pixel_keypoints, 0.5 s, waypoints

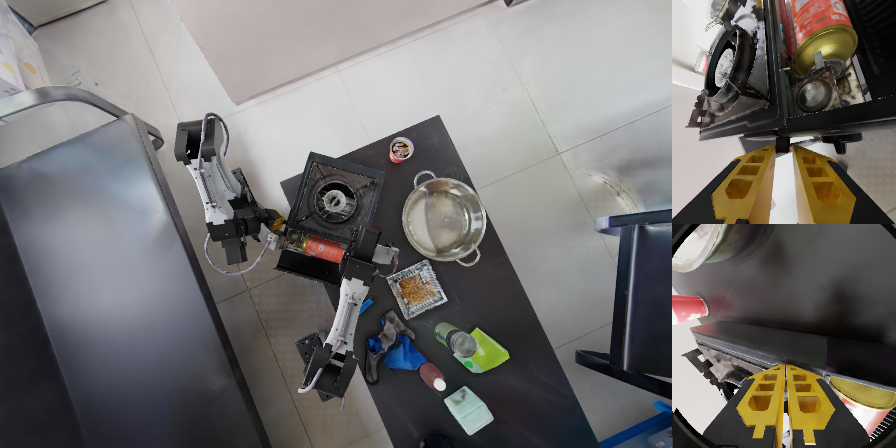R 87 43 1126, 14 -31 94, -24 91 34, 0. L -177 -8 1151, 72 -13 69, -32 81 49, 15. Camera 1217, 1 -10 -99

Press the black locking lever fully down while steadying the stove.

R523544509526519510524528510 L412501541442497540444488544
